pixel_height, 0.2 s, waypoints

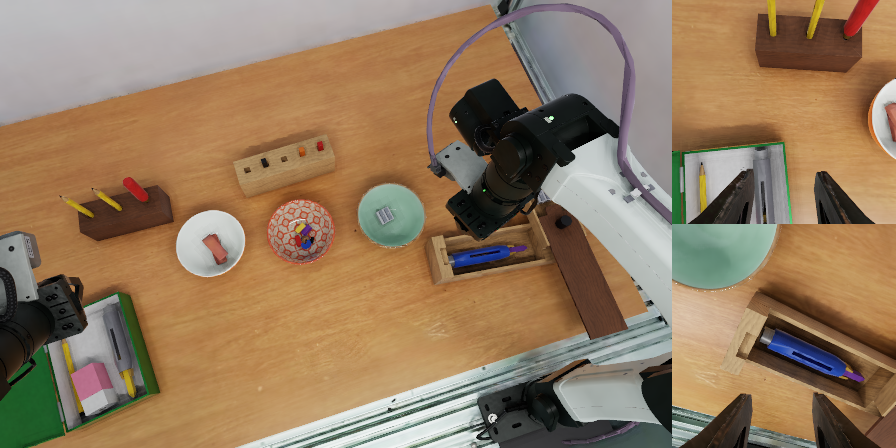R 203 605 202, 1 100 -1, 80 0 61, 34. L -357 564 91, -15 82 55, 95 -4 32, 34. Camera 759, 0 95 31, 100 0 0

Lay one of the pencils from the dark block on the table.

R472221154500500500501 L072246186538503513499
